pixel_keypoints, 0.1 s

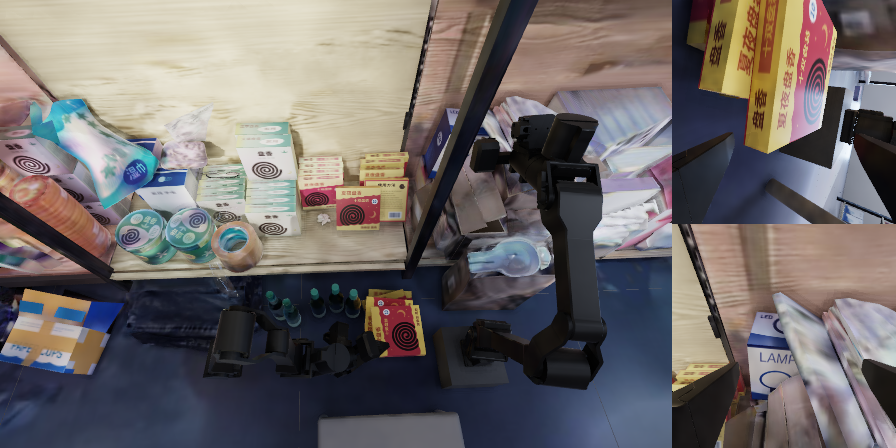R 356 -176 709, -3 -58 81, 100 -6 0, 86. L 103 329 871, 85 4 52, 45 -56 -69, 85. Camera 1026, -2 -51 -86

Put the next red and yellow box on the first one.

R697413500 L497702488549680486526699493
